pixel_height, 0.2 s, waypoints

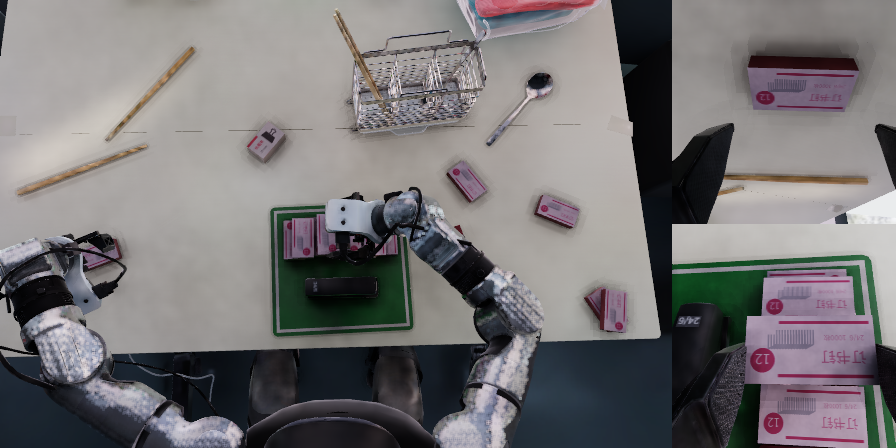R 2 798 154, -71 71 -3, -3 2 100, 68. L -405 808 121, -10 97 24, -92 0 -39, 81. Camera 863, 1 98 21, 100 -1 0

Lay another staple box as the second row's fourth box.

R332233059501501501488 L085254054500501499501
